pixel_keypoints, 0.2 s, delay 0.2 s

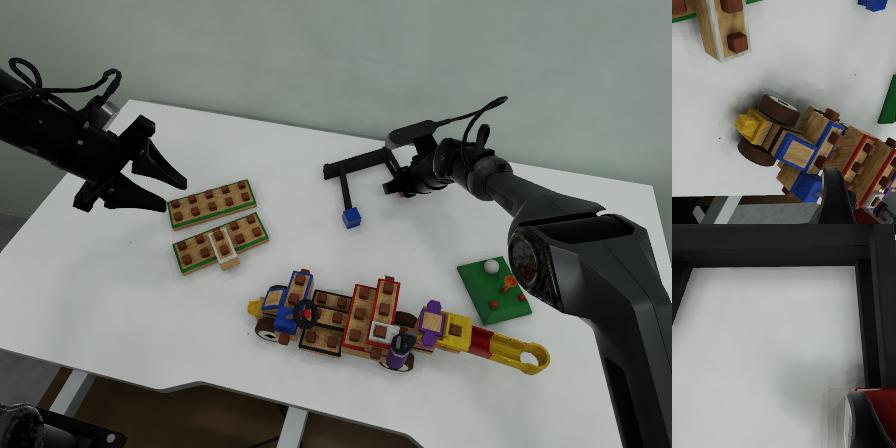R 137 -82 801, -22 2 98, 93 -31 21, 26. L -219 -42 539, 64 39 66, 71 -62 -32, 38. Camera 643, 0 -57 -82

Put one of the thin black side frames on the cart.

R609389402570410417579405412 L234378496347427495319473498
